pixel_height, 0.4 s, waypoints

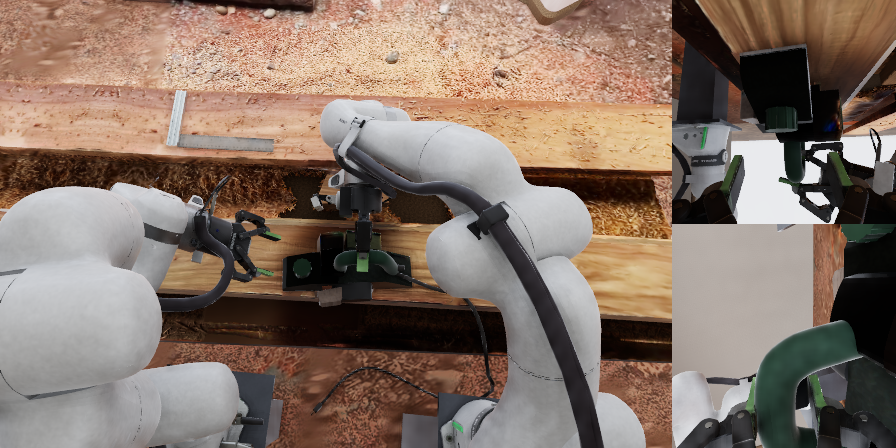R 68 972 271, -3 27 -96, 5 96 27, 39. L -121 988 297, 81 57 -13, 16 0 99, 71. Camera 1112, 1 94 35, 100 -1 0

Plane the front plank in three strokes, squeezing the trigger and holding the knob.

R362265144503510505531 L290264099500502501499
